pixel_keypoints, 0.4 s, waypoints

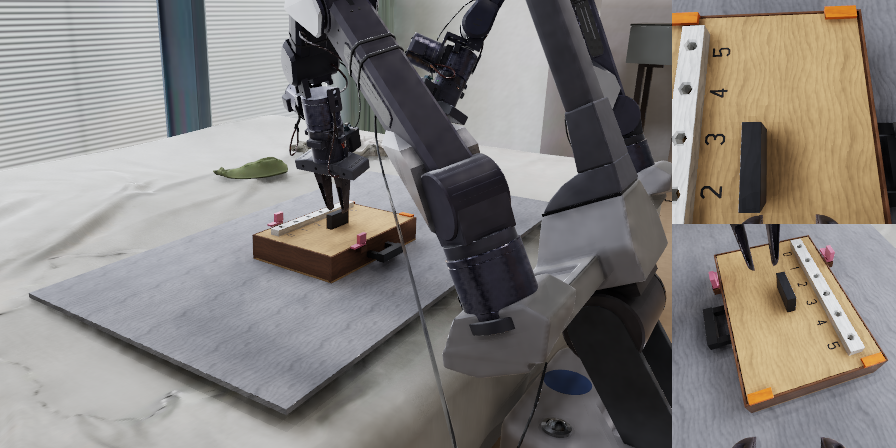R 158 -142 1224, -41 91 1, -56 -26 79, 31. L 5 -35 1105, 16 84 52, 79 20 -57, 25. Camera 436, 0 -95 -32

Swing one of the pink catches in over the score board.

R609301500593391498574384502 L508374476525483465502474468
